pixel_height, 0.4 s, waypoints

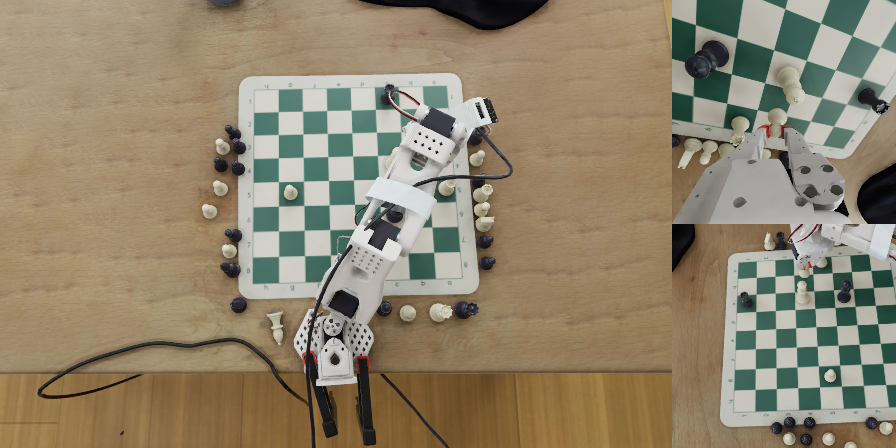R 124 643 241, 7 99 14, -33 -11 94, 11. Camera 715, 1 98 21, 100 -1 0

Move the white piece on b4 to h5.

R384178101505492498494
